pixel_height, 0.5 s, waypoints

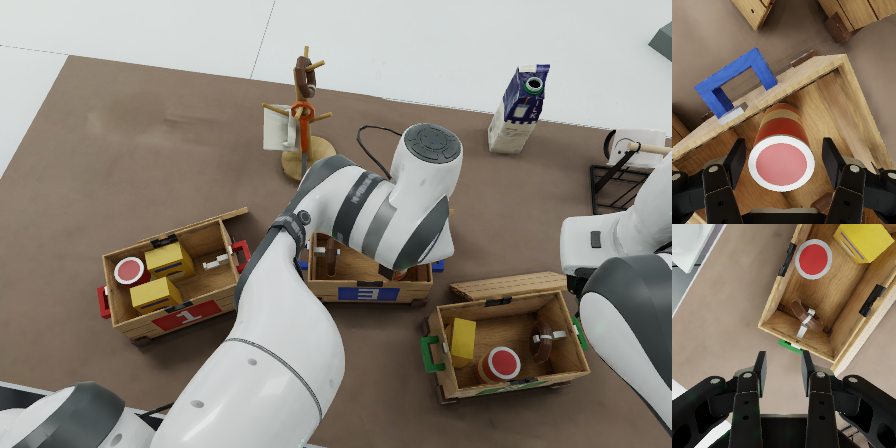R 351 632 170, 12 99 -12, -51 16 84, 34. L 112 792 335, 0 100 -1, -52 0 -86, 70. Camera 880, -1 89 45, 100 1 0

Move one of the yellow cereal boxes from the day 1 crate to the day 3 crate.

R595321247500500500501 L401244137501499501499
